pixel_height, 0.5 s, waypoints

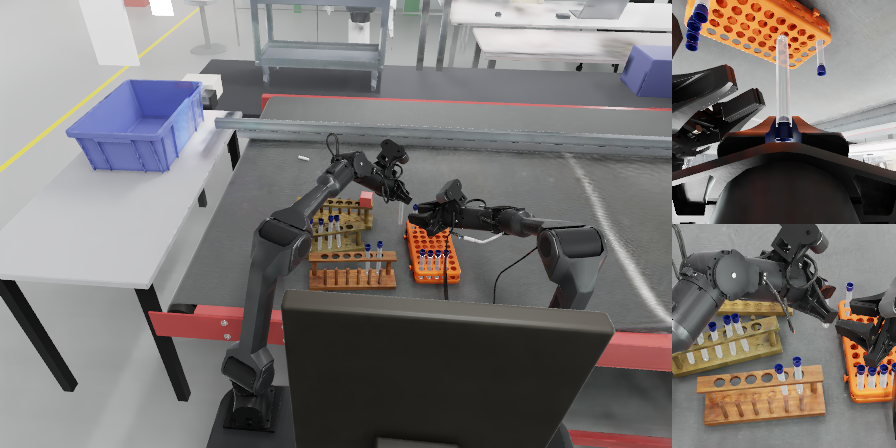R 216 728 952, -80 31 52, -55 -1 -83, 32. L 172 681 979, 64 64 43, -56 0 83, 14. Camera 927, 0 63 78, 100 0 0

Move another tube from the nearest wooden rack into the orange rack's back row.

R404207204501500500501 L402193247498500505495
